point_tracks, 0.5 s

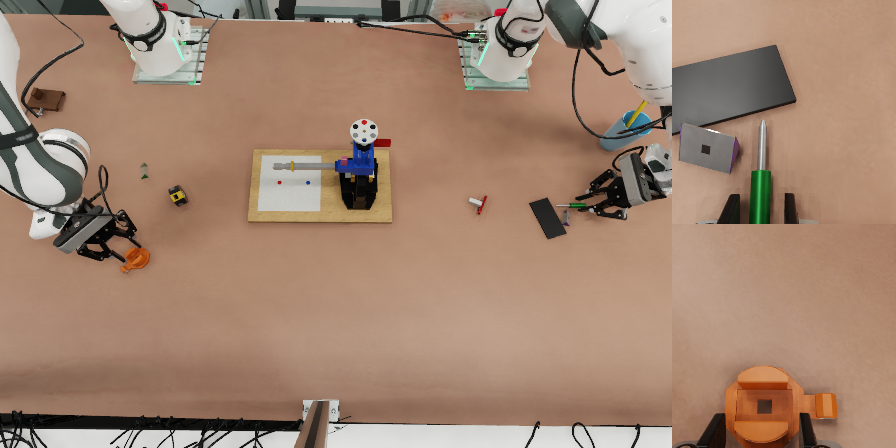R -534 70 936, 37 60 71, -68 70 -24, 48. L 675 -55 990, -50 25 83, 1 -96 29, 31. Camera 936, 0 -32 -95
0: (89.8, 223.0, 0.851)
1: (139.9, 241.8, 0.944)
2: (118.4, 260.6, 0.928)
10: (634.8, 189.3, 0.891)
11: (581.0, 195.2, 0.998)
12: (584.6, 212.6, 0.983)

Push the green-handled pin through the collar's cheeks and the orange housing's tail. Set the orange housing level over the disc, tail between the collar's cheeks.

0: (90.3, 223.5, 0.851)
1: (140.3, 242.2, 0.944)
2: (118.6, 261.2, 0.927)
10: (634.6, 188.7, 0.890)
11: (580.9, 195.6, 0.997)
12: (584.8, 212.9, 0.981)
